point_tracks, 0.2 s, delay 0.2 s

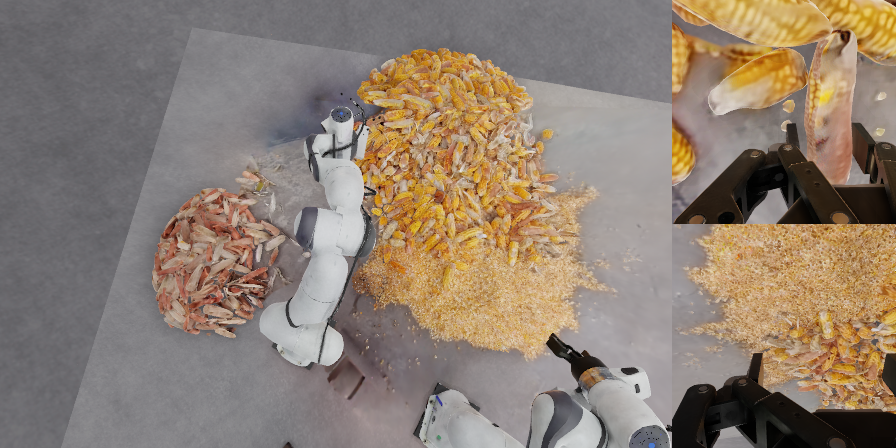R 642 335 941, 22 -19 96, -87 -48 10, 88. L 15 -287 1448, -1 21 98, -20 96 -21, 43. Camera 1374, 0 -21 -98
0: (588.3, 370.4, 0.827)
1: (585.3, 354.5, 0.936)
2: (548.7, 334.4, 0.947)
10: (339.9, 144.5, 1.331)
11: (337.9, 163.6, 1.442)
12: (340.9, 150.1, 1.455)

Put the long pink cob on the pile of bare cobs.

10: (338.4, 144.1, 1.330)
11: (336.7, 163.3, 1.441)
12: (339.7, 149.7, 1.454)
